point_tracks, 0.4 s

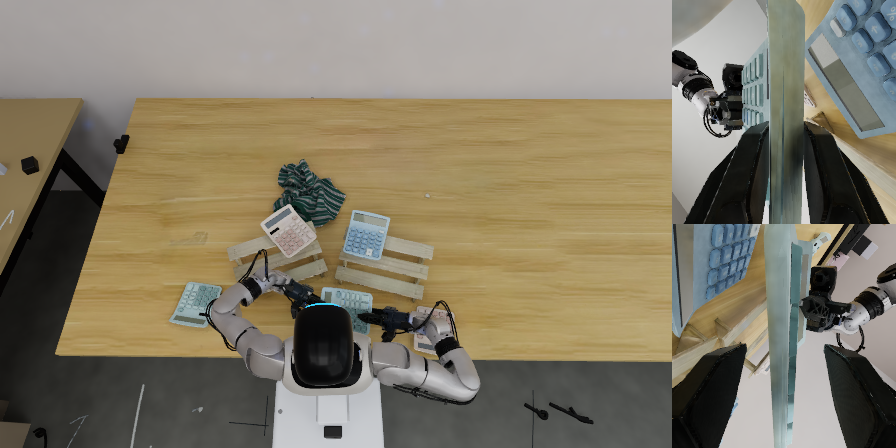R 80 262 1079, -92 -7 39, -39 1 -92, 46. L -26 250 1112, 87 48 12, -11 -5 99, 16. Camera 1192, 0 -51 -86
0: (404.3, 321.3, 1.033)
1: (366.9, 311.5, 1.109)
2: (359.7, 316.9, 1.049)
10: (291.9, 288.9, 1.097)
11: (326.7, 305.8, 1.130)
12: (327.7, 309.0, 1.094)

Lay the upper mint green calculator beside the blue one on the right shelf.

0: (403.8, 321.6, 1.032)
1: (366.4, 311.9, 1.108)
2: (359.2, 317.2, 1.047)
10: (291.9, 289.0, 1.098)
11: (326.9, 306.6, 1.122)
12: (327.5, 308.3, 1.102)
